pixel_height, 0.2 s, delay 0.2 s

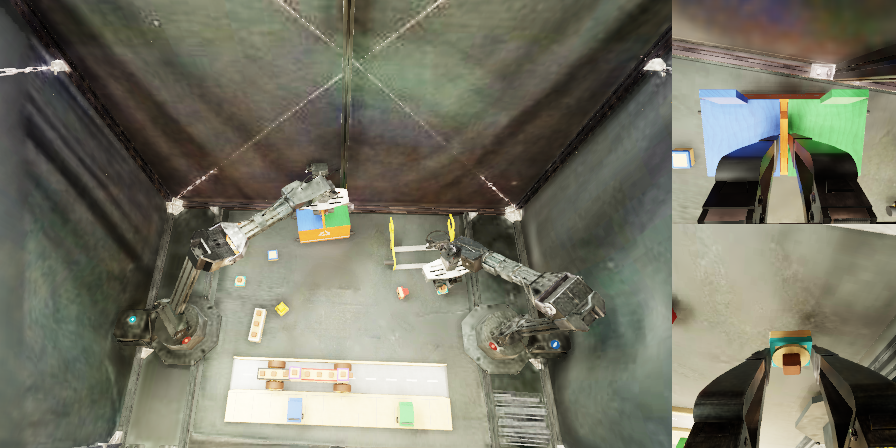R 331 1190 364, 0 98 -20, 97 4 22, 30. L -43 1111 584, -3 98 20, 99 1 14, 7. Camera 1240, 0 90 44, 100 0 0

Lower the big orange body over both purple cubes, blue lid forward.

R438301058514483518470 L322213177501501499493
